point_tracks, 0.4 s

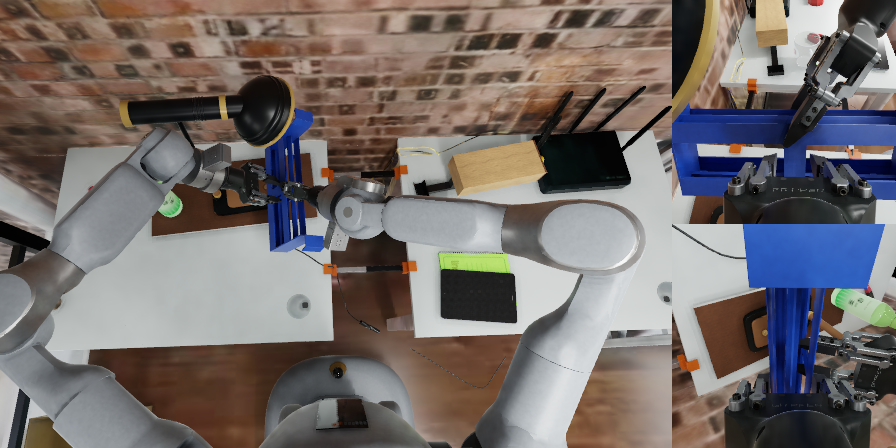R -107 -87 971, -54 -23 81, -82 -9 -57, 46. L -132 -76 990, 64 15 75, 10 96 -28, 40. Camera 1148, 0 -31 -95
0: (316.4, 196.0, 0.874)
1: (303.0, 189.0, 0.990)
2: (278.4, 185.1, 0.952)
10: (240.6, 180.9, 0.900)
11: (281.8, 204.2, 0.982)
12: (280.4, 181.0, 0.998)

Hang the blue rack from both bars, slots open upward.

0: (316.3, 195.5, 0.872)
1: (294.4, 187.1, 0.975)
2: (286.9, 185.9, 0.963)
10: (234.6, 179.8, 0.889)
11: (276.9, 204.8, 0.970)
12: (275.4, 179.0, 0.989)
